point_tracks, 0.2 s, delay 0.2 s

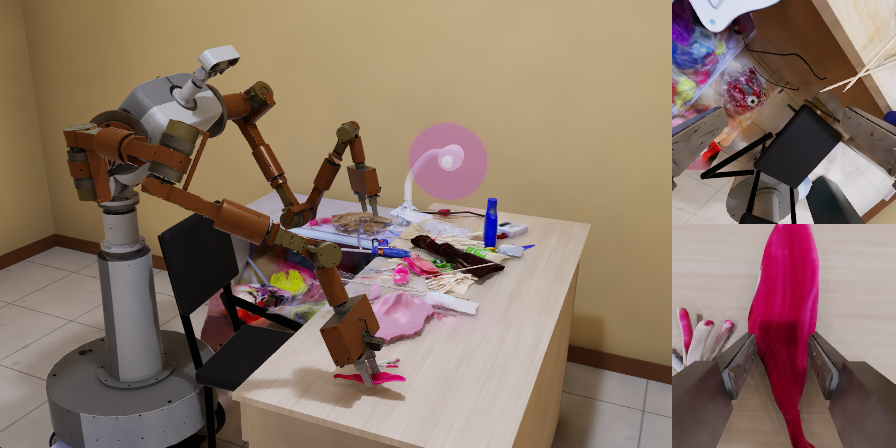R 74 312 1448, 39 91 15, -38 31 -87, 34. L 113 -46 2353, 22 94 26, 33 18 -92, 84. Camera 824, 0 -94 -34
0: (349.0, 323.8, 1.430)
1: (376.1, 368.9, 1.471)
2: (367.2, 381.9, 1.424)
10: (362.4, 176.0, 2.321)
11: (375.8, 212.9, 2.305)
12: (364.0, 207.8, 2.401)

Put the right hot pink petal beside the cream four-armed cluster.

0: (349.0, 331.6, 1.431)
1: (377.4, 374.6, 1.479)
2: (365.6, 391.8, 1.419)
10: (362.4, 176.1, 2.321)
11: (375.7, 212.9, 2.305)
12: (364.0, 207.9, 2.401)
